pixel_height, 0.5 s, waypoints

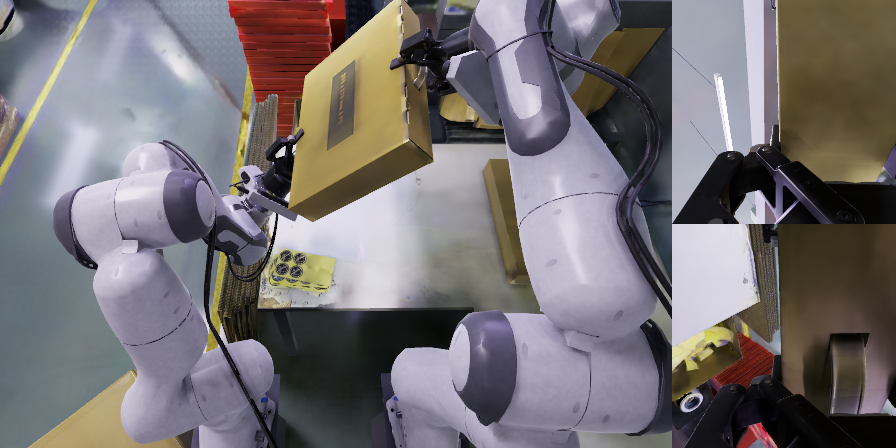R 147 531 635, -64 68 36, -72 -69 5, 72. L -34 722 639, 64 -68 36, 74 67 -4, 72. Camera 1100, 2 87 50, 100 -2 0

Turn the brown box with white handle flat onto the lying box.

R414104506501498535460 L307143378503500537460
